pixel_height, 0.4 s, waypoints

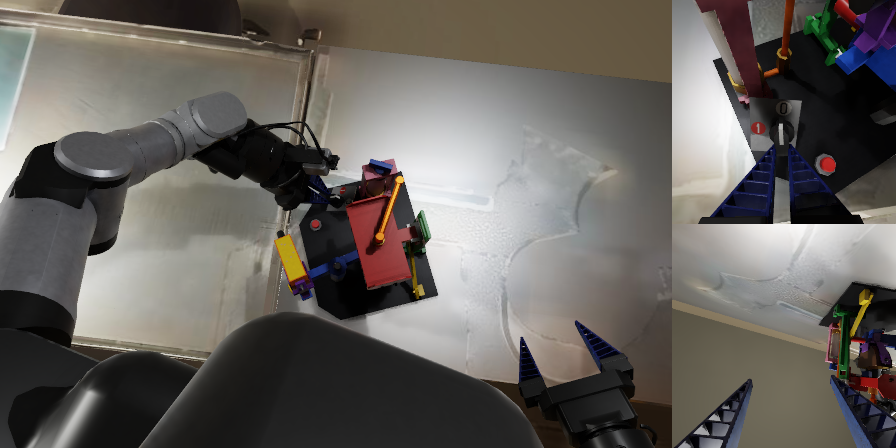R 317 758 21, -9 60 80, -93 24 -28, 79. L -18 930 288, 68 71 -20, -21 -8 -97, 14. Camera 973, 0 97 25, 100 0 0

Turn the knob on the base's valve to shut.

R551336216500500500499 L327197042516517495486
